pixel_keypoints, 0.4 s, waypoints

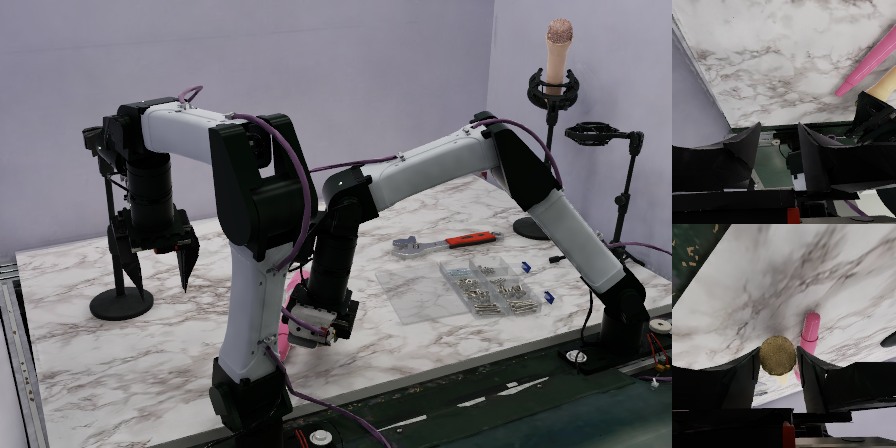R -27 172 1212, -19 89 41, -97 -23 7, 50. L -249 88 1112, -8 80 60, 93 -16 33, 55. Camera 671, 0 -92 -39

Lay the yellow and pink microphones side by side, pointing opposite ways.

R500576506498678507480673505 L321478487353571491296585489
